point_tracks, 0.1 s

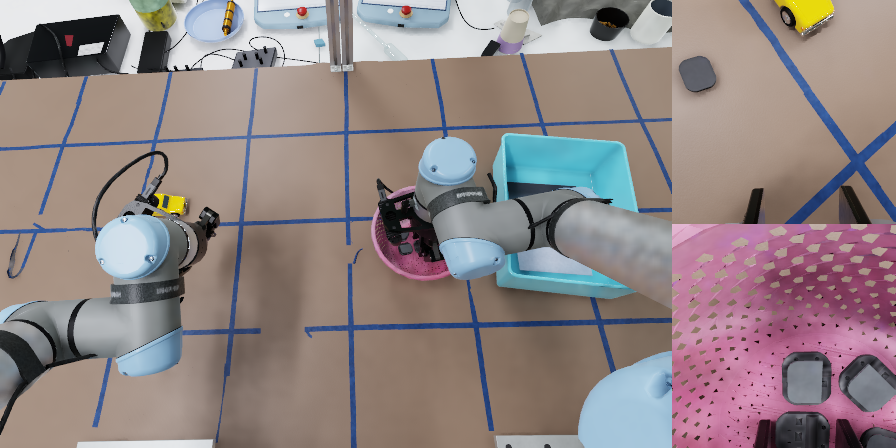R 179 43 839, 5 42 91, -20 -88 42, 39. L -257 36 776, -6 2 100, 54 -84 5, 42. Camera 806, -5 -42 -91
0: (430.1, 219.6, 0.731)
1: (425.0, 257.0, 0.827)
2: (416.9, 231.8, 0.852)
10: (184.2, 244.3, 0.656)
11: (212.7, 229.0, 0.777)
12: (194.8, 255.9, 0.774)

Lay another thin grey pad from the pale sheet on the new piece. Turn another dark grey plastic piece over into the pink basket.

0: (431.3, 218.0, 0.721)
1: (426.4, 257.3, 0.816)
2: (417.3, 229.3, 0.843)
10: (171.3, 236.3, 0.665)
11: (201.4, 228.8, 0.788)
12: (185.4, 256.9, 0.779)
